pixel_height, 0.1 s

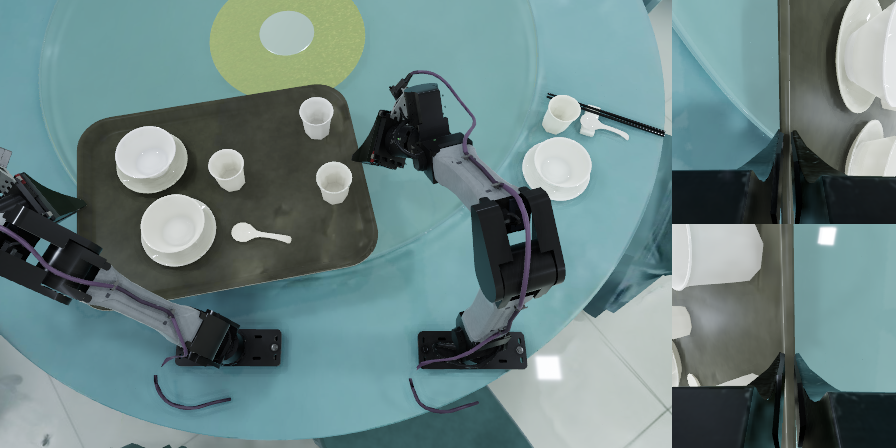R 21 927 489, -64 63 44, 73 68 8, 7. L -523 912 386, 44 58 69, 70 -70 14, 6. Camera 1003, -3 94 35, 100 3 0

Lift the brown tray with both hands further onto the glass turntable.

R364134122512499505493 L074182129512500502494
